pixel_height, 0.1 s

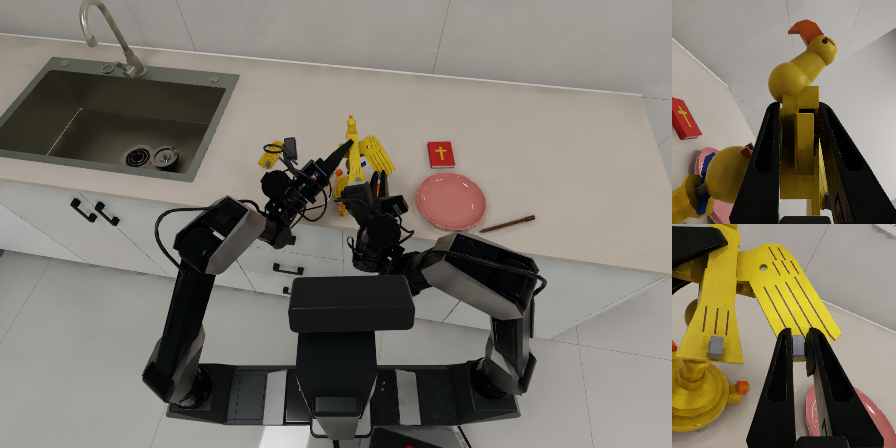R 74 618 468, 14 -7 99, 89 -42 -16, 7. L 11 615 551, 71 -32 63, 8 -85 -52, 24. Camera 798, -2 87 50, 100 2 0

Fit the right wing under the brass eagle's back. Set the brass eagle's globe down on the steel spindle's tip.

R377177177500500501493 L348146183500500500476
